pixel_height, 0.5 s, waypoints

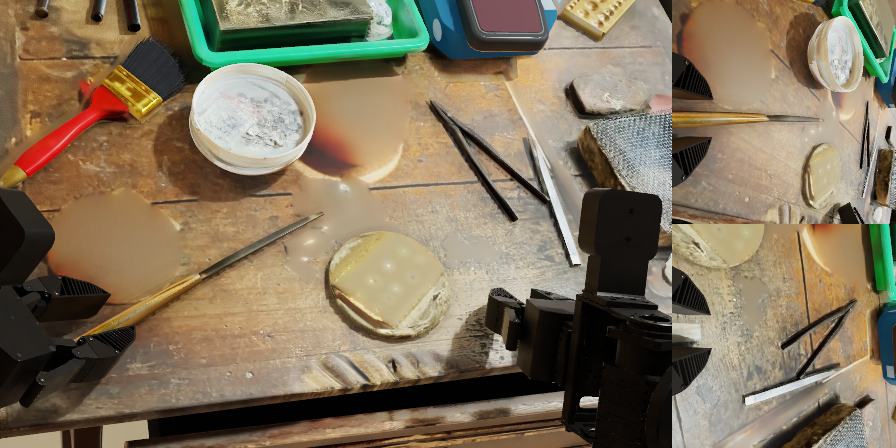R 312 715 453, -4 72 69, 100 0 6, 27. L -40 708 391, 61 60 52, 65 0 -76, 32. Camera 730, 16 80 58, 98 -20 0

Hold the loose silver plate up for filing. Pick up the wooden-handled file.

R519304016501500499499 L104323022501501499499
